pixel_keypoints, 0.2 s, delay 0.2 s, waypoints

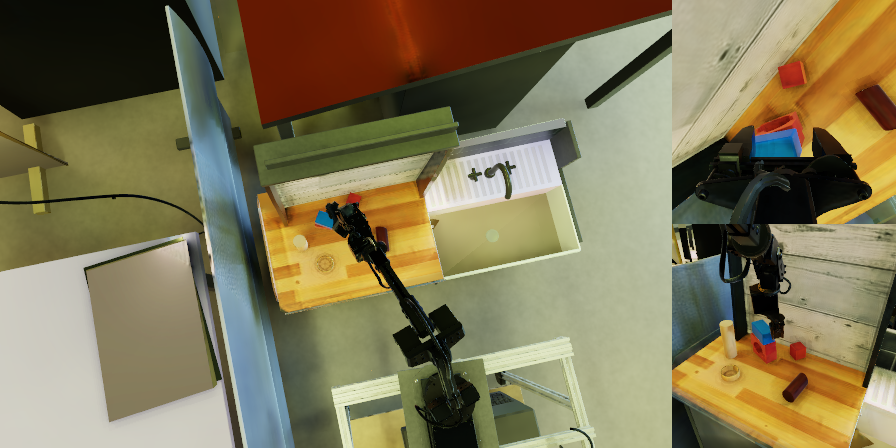R 16 -15 1131, -14 -8 99, 79 59 16, 55. Camera 1220, 0 -15 -99

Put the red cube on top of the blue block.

R520469557500465557535464547
